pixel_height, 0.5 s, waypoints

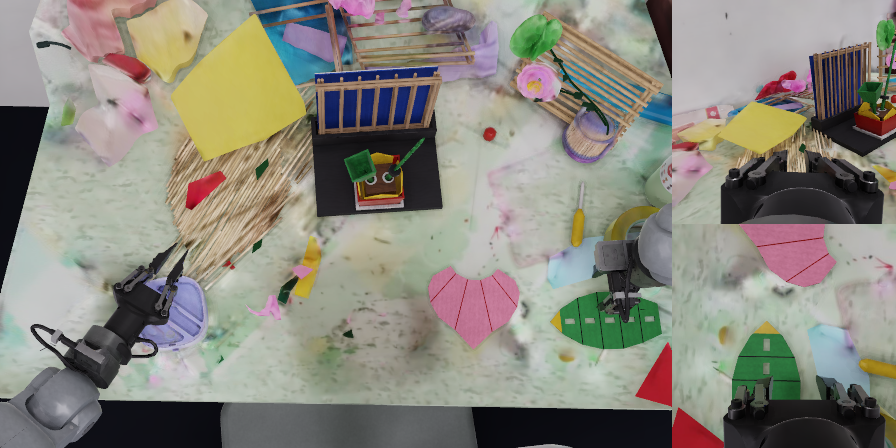R 429 1260 259, -1 100 -1, -6 1 100, 51. L -243 1175 303, 44 29 85, 86 13 -49, 21. Camera 1326, 0 96 28, 100 0 0

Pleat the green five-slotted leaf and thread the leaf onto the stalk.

R618299049502503498499 L179252151500500500501
